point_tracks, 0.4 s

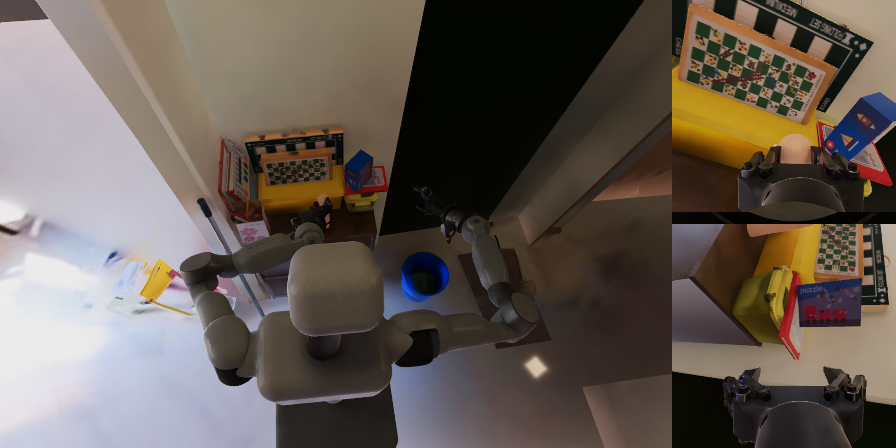R 310 -122 1487, -60 -46 65, -24 -68 -70, 88. L -50 -97 1444, 10 -52 85, 90 -32 -30, 39. Camera 1449, -1 -48 -88
0: (435.7, 206.7, 1.409)
1: (413.8, 203.5, 1.525)
2: (411.4, 183.8, 1.449)
10: (318.9, 214.5, 1.342)
11: (330.0, 196.8, 1.435)
12: (316.6, 201.9, 1.453)

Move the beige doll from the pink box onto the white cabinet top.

0: (435.7, 206.8, 1.409)
1: (413.9, 203.6, 1.525)
2: (411.4, 183.8, 1.449)
10: (319.2, 216.2, 1.354)
11: (325.7, 200.2, 1.453)
12: (321.2, 201.9, 1.459)
